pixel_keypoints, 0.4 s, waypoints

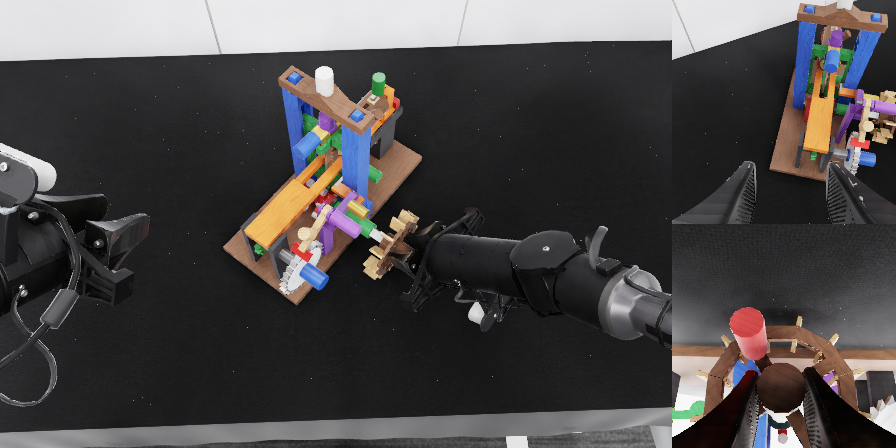R 88 37 710, -52 -5 85, -61 72 -34, 23. L -186 -4 470, 37 -32 87, 89 38 -24, 38. Camera 704, -2 -47 -88

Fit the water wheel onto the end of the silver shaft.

R638552504573532497564549507 L151575502306510504255474501
